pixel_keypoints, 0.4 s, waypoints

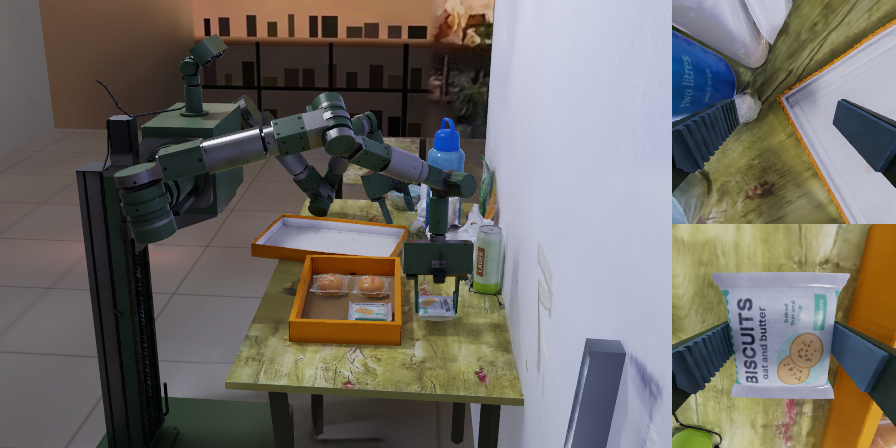R 226 187 1787, -1 99 16, -100 -1 1, 80. L 184 -31 2286, 32 91 26, -72 41 -56, 86. Camera 835, 0 -94 -34

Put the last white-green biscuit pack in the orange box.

R584509491604585497565590486 L550427500551495500575473500
